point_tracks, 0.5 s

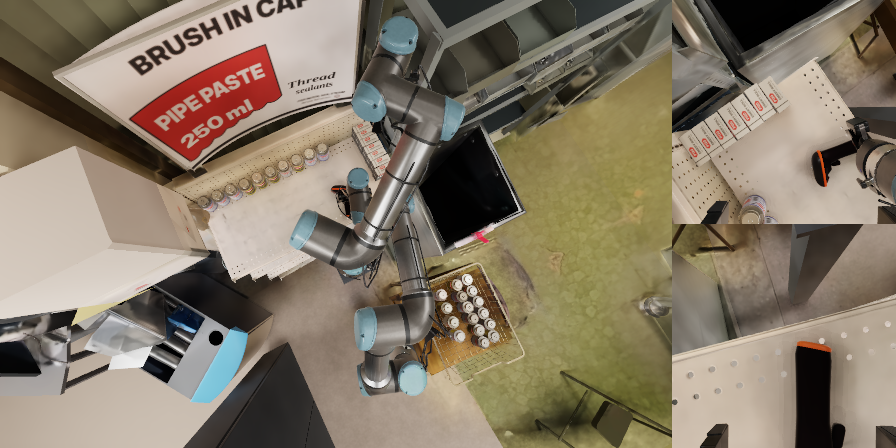R 79 -110 1257, 1 15 99, -98 20 -3, 88. L 127 -325 855, 0 16 99, -17 97 -16, 88. Camera 1365, -1 -16 -99
0: (355.1, 192.6, 1.138)
1: (365.0, 197.4, 1.258)
2: (341.7, 202.0, 1.256)
10: (383.9, 94.0, 0.737)
11: (374.8, 134.4, 0.846)
12: (380.0, 102.5, 0.863)

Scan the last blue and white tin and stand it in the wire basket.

0: (361.1, 192.8, 1.102)
1: (370.7, 197.7, 1.222)
2: (346.8, 202.4, 1.219)
10: (384.0, 94.0, 0.736)
11: (374.9, 134.5, 0.846)
12: (380.0, 102.5, 0.863)
